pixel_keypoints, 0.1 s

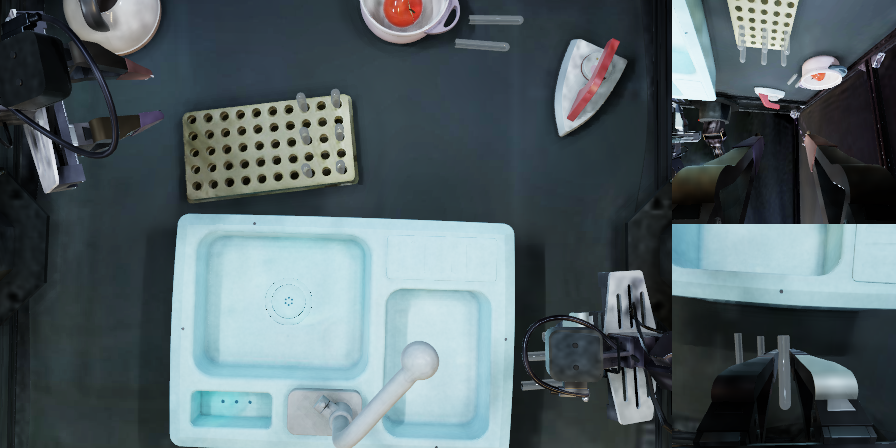R 259 129 756, -38 6 92, -3 -100 5, 9. L -179 -120 623, 79 -18 59, -25 -97 3, 32. Camera 875, 0 -4 -100

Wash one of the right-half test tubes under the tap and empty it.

R819701448720721440717692443 L174324500303267500318352500
